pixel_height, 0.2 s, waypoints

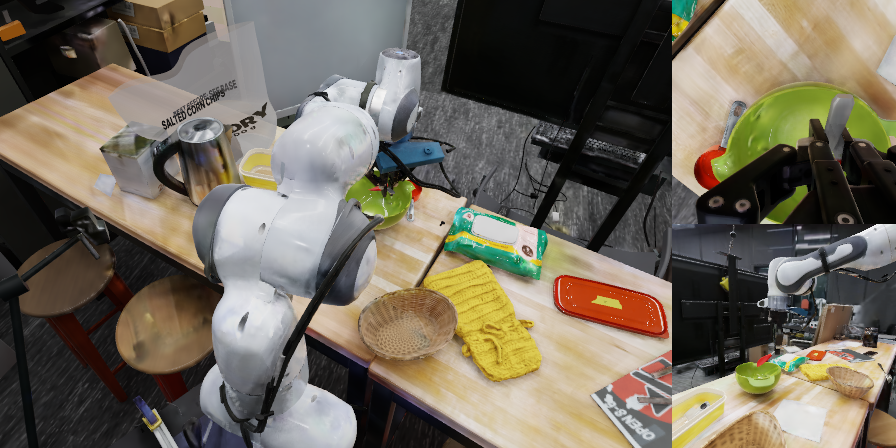R 121 701 777, 2 100 2, -97 2 -24, 12. Camera 860, 0 73 69, 100 0 0

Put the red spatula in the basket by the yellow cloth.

R388190166498500501488
